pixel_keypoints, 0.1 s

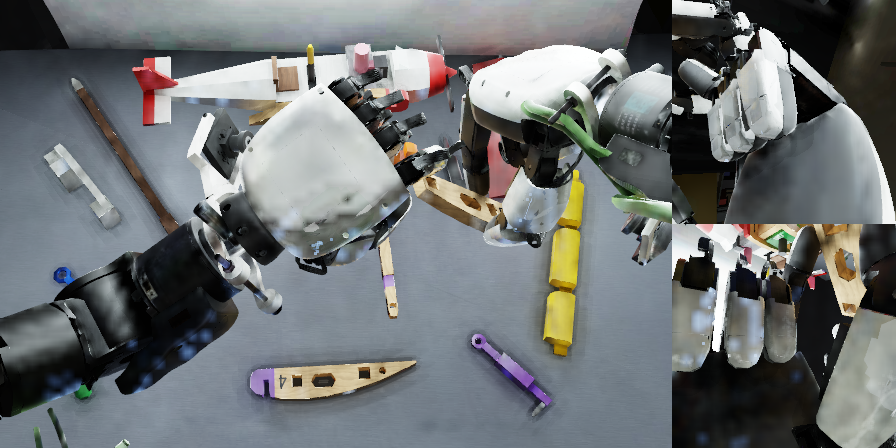R 123 -14 593, -59 59 56, 19 77 -61, 31, tips 38 100 69, 40 45 76, 25 72 4, 40 72 -9, 54 69 -26. L 60 -32 558, 80 26 55, 57 -62 -54, 21, tips 31 -92 68, 31 -47 68, 17 -69 6, 31 -69 -8, 46 -70 -20. Camera 745, 0 -44 -90

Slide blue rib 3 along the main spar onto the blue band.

R768324500644449493659501507t500500500i500500500 L452368494603413494563470501t500500500i500499500
